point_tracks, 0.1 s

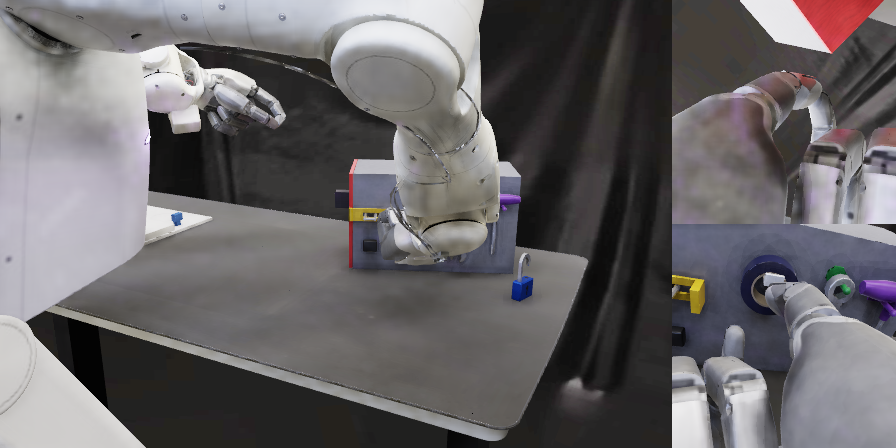R 127 -15 992, -1 -47 88, 51 -76 -40, 31, tips -45 -79 197, -41 -116 195, -23 -77 97, -3 -80 91, 15 -86 82. L -99 -176 1108, 77 63 1, 17 -22 96, 0, tips -35 95 189, -36 100 189, -20 77 100, 0 78 93, 19 82 85. Camera 397, 0 -96 -29
0: (427.0, 253.6, 0.886)
1: (407.6, 227.2, 1.002)
2: (426.0, 202.0, 0.982)
3: (-0.045, -0.079, 0.197)
4: (-0.041, -0.116, 0.195)
5: (-0.023, -0.077, 0.097)
6: (-0.003, -0.080, 0.091)
7: (0.015, -0.086, 0.082)
10: (226.4, 79.8, 1.107)
11: (281.1, 123.0, 1.117)
12: (278.2, 123.8, 1.098)
13: (-0.035, 0.095, 0.189)
14: (-0.036, 0.100, 0.189)
15: (-0.020, 0.077, 0.100)
16: (0.000, 0.078, 0.093)
17: (0.019, 0.082, 0.085)

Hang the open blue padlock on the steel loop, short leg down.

0: (421.4, 259.2, 0.872)
1: (414.7, 233.2, 0.990)
2: (439.1, 211.0, 0.966)
5: (-0.023, -0.077, 0.098)
7: (0.015, -0.087, 0.082)
10: (226.5, 79.7, 1.107)
11: (281.1, 122.9, 1.117)
12: (278.2, 123.7, 1.098)
14: (-0.036, 0.099, 0.189)
